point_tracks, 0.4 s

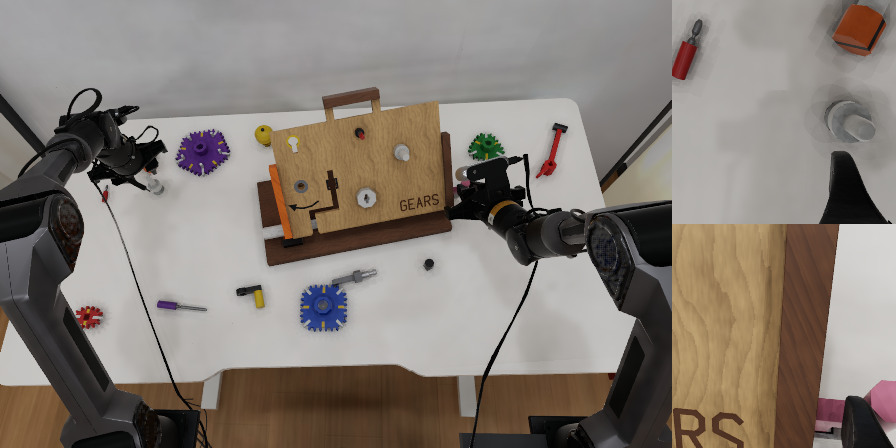R 249 -67 876, -19 -40 90, 96 -27 9, 16. L -392 -104 927, -6 19 98, 88 -45 14, 37. Camera 873, -6 -41 -91
0: (499.4, 212.6, 0.768)
1: (458.3, 191.5, 0.874)
2: (475.8, 186.5, 0.877)
10: (117.3, 152.2, 0.810)
11: (154.7, 166.4, 0.932)
12: (127.9, 178.6, 0.923)

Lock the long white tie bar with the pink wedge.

0: (498.3, 216.6, 0.781)
1: (461.5, 195.7, 0.888)
2: (471.1, 192.9, 0.890)
10: (117.2, 152.1, 0.810)
11: (154.8, 166.2, 0.932)
12: (127.6, 178.5, 0.923)
